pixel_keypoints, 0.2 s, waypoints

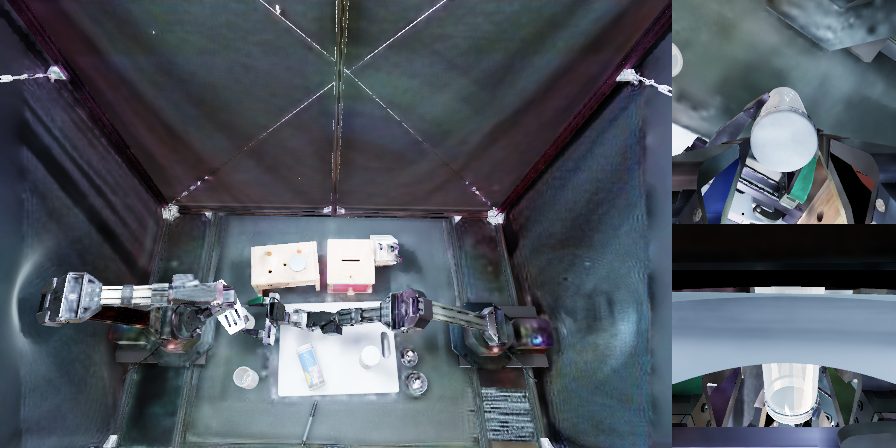R -287 281 1156, -100 -6 4, -7 89 -45, 62. L -286 263 1103, -3 45 89, -51 -77 37, 51. Camera 1237, 2 -45 -89

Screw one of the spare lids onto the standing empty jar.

R447643497410618500405664497 L393619501401628494405641508
